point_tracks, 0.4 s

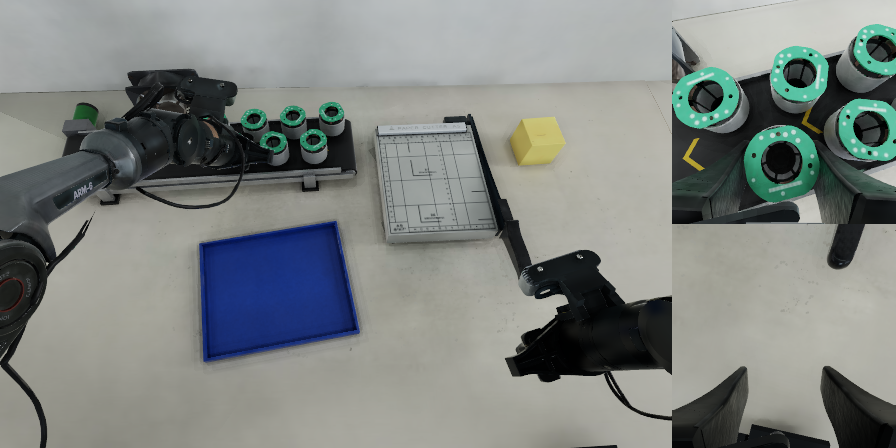R 260 152 507, -4 35 94, 96 -25 14, 53. L -166 -124 682, 13 -10 99, 97 20 -10, 43. Camera 589, 0 -46 -89
0: (611.5, 337.9, 0.394)
1: (520.2, 355.6, 0.502)
2: (572.5, 338.2, 0.512)
10: (203.9, 143.0, 0.564)
11: (254.0, 152.9, 0.679)
12: (218.1, 146.1, 0.685)

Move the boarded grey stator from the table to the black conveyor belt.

0: (611.5, 337.9, 0.394)
1: (520.2, 355.7, 0.502)
2: (572.7, 338.2, 0.511)
10: (203.7, 145.1, 0.569)
11: (252.1, 154.1, 0.685)
12: (218.9, 148.0, 0.691)
